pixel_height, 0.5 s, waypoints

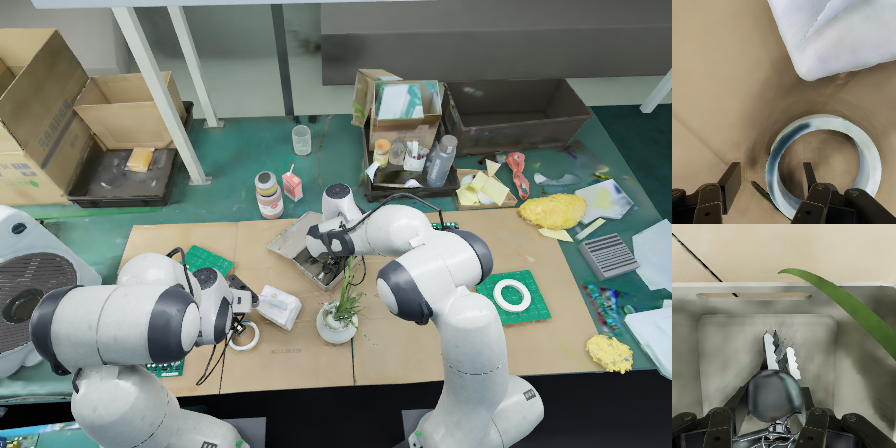R 3 1166 656, 0 100 -2, 74 -1 -67, 47. L -319 1189 412, 0 100 0, 75 0 -66, 55. Camera 1210, 0 83 56, 100 0 0

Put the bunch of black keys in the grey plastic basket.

R336253047502500499460 L234326021500500500501
